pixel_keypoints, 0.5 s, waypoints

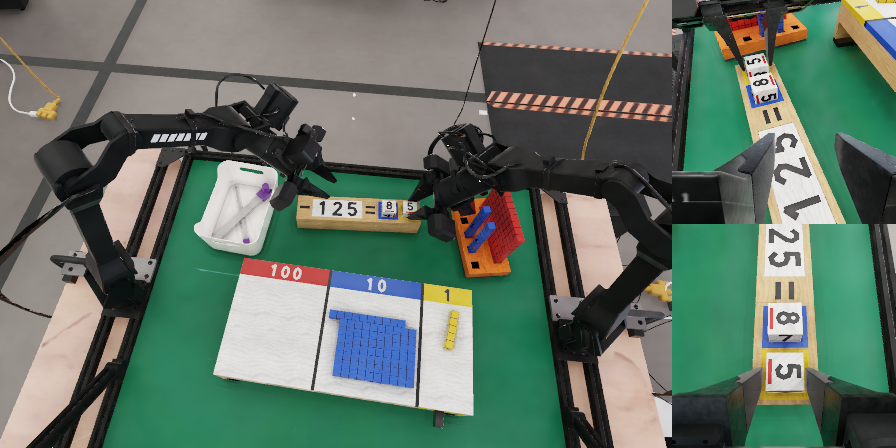R 168 -34 871, -62 32 72, 5 -89 45, 36. L -18 -76 808, 78 50 36, -34 84 -42, 36. Camera 824, 2 -45 -89

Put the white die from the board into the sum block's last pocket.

R638414415588472421586434427 L443394500486462499496427502
